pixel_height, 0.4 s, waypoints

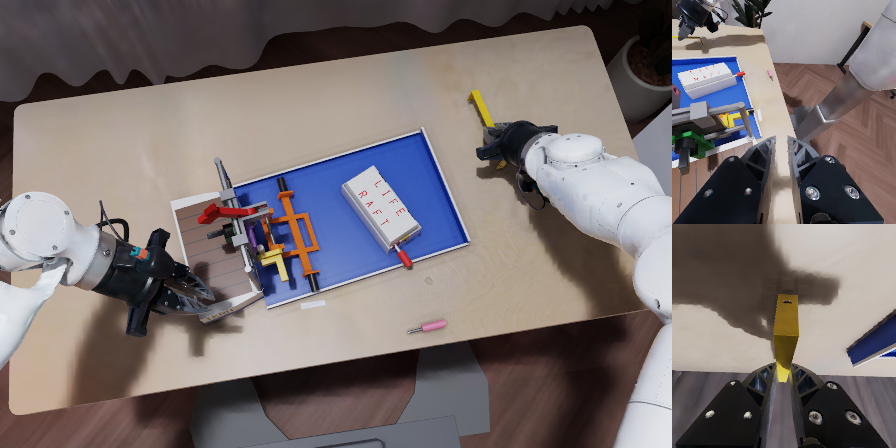R 293 947 508, -22 71 67, -95 0 -30, 13. L -191 801 147, 67 71 -19, -8 -18 -98, 10. Camera 999, 0 95 32, 100 0 0

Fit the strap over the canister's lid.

R497121072500500500487 L202303198500500500501
